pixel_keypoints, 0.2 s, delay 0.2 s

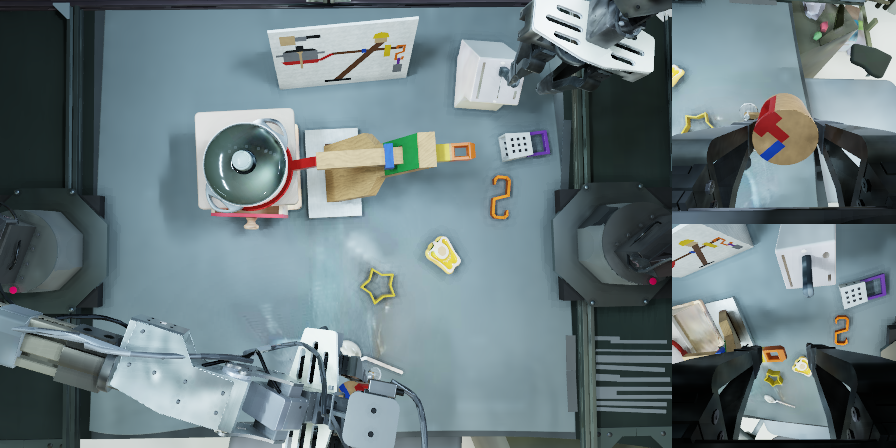R 236 -175 609, -28 13 95, 94 23 25, 35. L 26 215 603, 57 30 77, -15 95 -26, 44. Camera 848, 1 -5 -100

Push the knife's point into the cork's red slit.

R756209558668267554710279551 L460759473525780481527754462
